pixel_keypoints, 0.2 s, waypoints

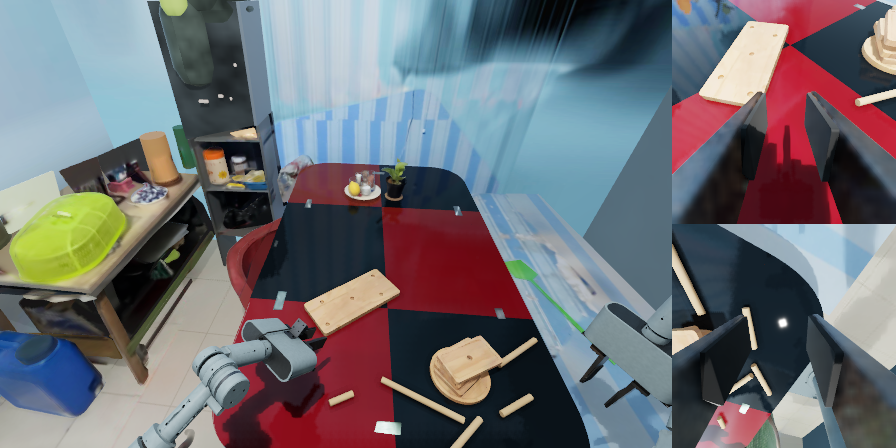R 541 337 655, -7 82 57, 36 55 -75, 44. L -50 283 795, 54 16 82, 72 42 -55, 30. Base. Head 0 36. Camera 836, 0 -81 -59

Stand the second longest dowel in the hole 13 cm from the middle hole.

R797694500749726497776766504 L447680500488680497472659502 B509495505
